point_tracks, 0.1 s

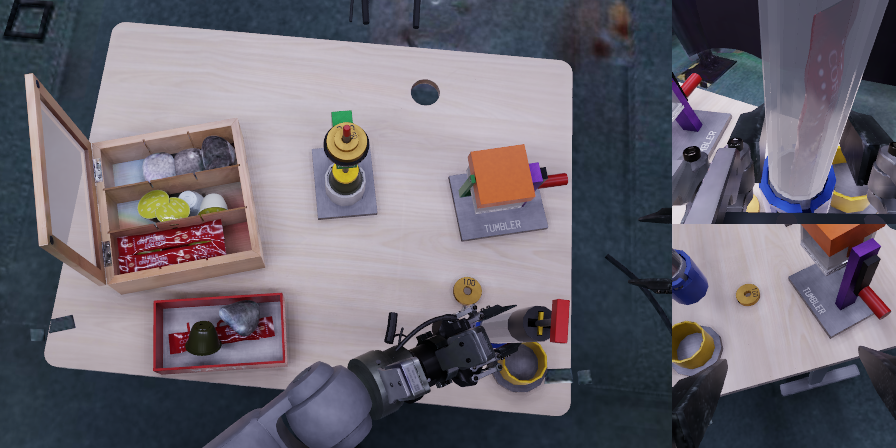R 402 36 1008, -65 4 76, 27 -92 28, 88. L 237 131 999, 84 -27 47, 37 92 -13, 41. Camera 1165, 0 -29 -96
0: (731.0, 249.2, 0.917)
1: (630.6, 289.0, 0.993)
2: (643.4, 213.7, 1.023)
10: (445.6, 355.3, 0.942)
11: (524.6, 344.8, 0.995)
12: (506.2, 301.9, 1.003)

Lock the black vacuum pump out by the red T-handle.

0: (731.0, 249.4, 0.917)
1: (630.7, 289.2, 0.993)
2: (643.5, 213.7, 1.023)
10: (460.9, 361.0, 0.944)
11: (535.5, 340.1, 0.997)
12: (529.5, 325.7, 1.000)
